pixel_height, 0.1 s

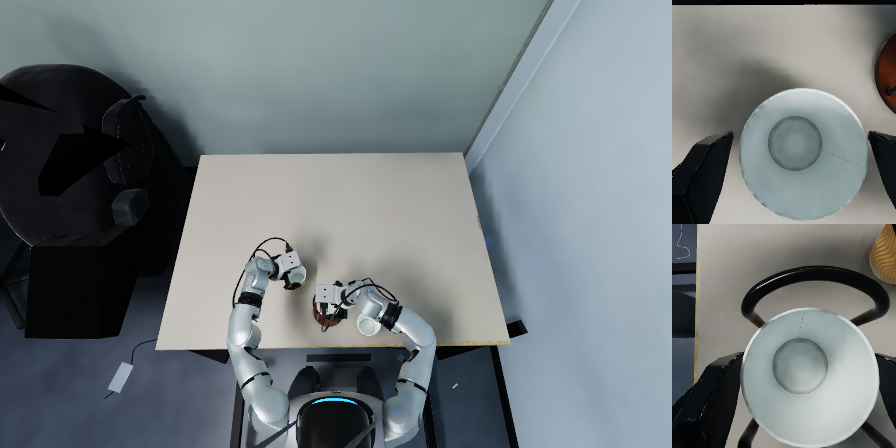R -32 956 213, -58 82 -1, 2 2 100, 71. L -136 971 318, 54 82 18, 34 -2 -94, 81. Camera 1053, -1 89 46, 100 1 0

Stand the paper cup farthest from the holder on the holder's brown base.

R327305093501499499499 L296274081500500501501
